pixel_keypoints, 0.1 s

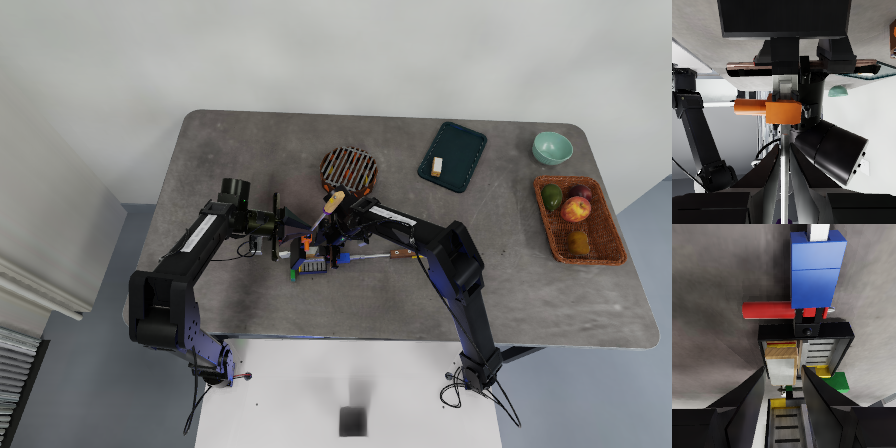R -53 68 1035, -53 44 72, 4 87 -49, 30. L -66 13 889, 93 13 35, -5 -88 47, 6. Camera 979, 2 -49 -87

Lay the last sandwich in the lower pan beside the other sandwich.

R510498481485510485486539485 L422498500472503498472514502
